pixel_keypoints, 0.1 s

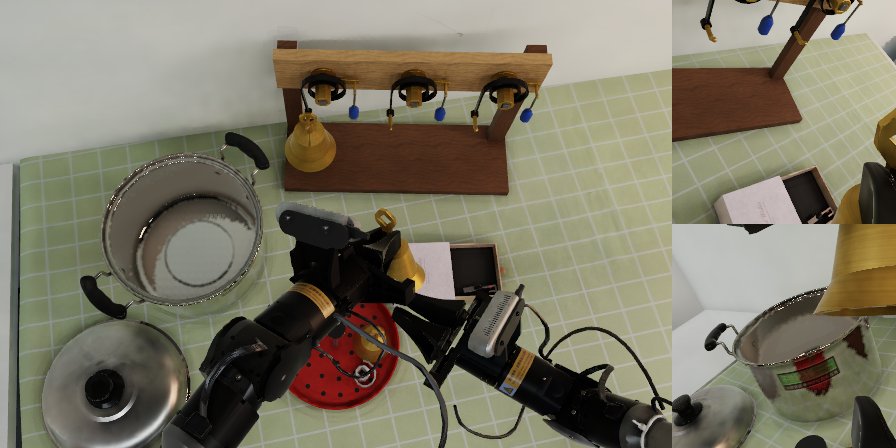R 88 102 793, -84 -47 29, 54 -59 60, 21. L 55 18 726, 58 -45 68, 81 23 -54, 11. Camera 987, 0 -34 -94

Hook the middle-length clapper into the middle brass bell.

R686724488586660486604622489 L487598534554514533540507524
